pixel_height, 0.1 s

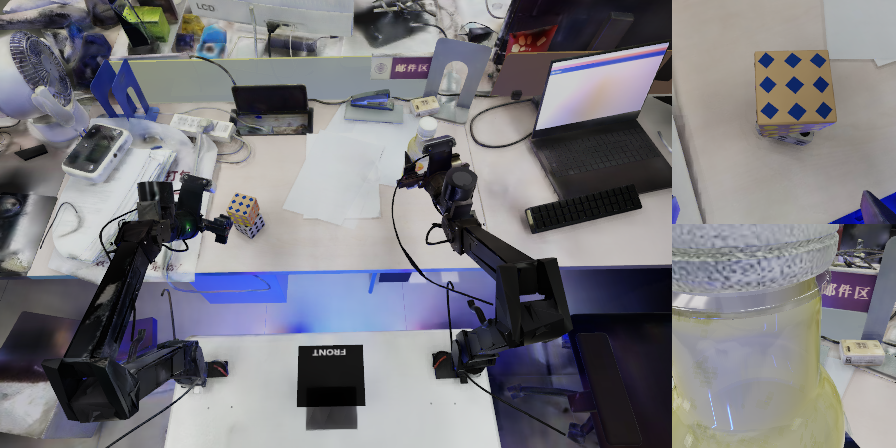R 179 750 594, -28 15 95, 96 0 28, 61. L -299 788 444, 26 78 57, 94 -7 -33, 87. Camera 951, -2 88 48, 100 2 0

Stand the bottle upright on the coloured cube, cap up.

R397152221499489499460 L199224184530512491501
